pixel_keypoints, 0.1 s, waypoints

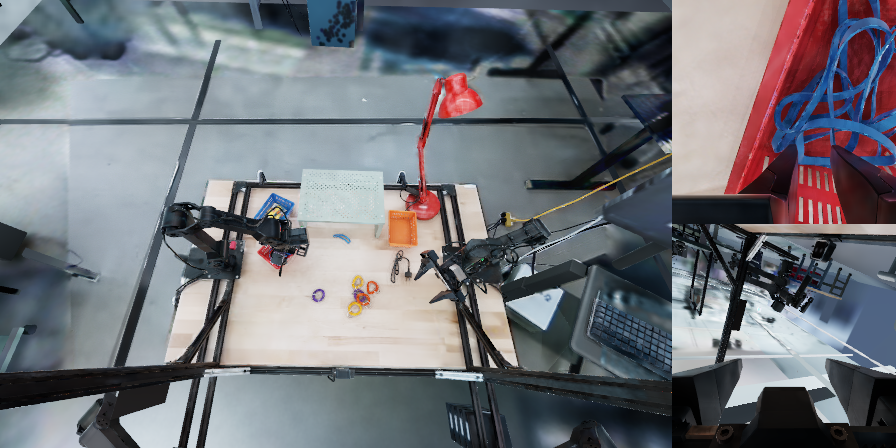R 275 202 840, -82 53 -24, 55 83 -3, 79. L -184 84 1059, 6 21 98, -96 -26 11, 17. Camera 1043, 0 -43 -90

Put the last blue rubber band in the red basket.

R616564500579577501597617500 L444522472447526476459531475
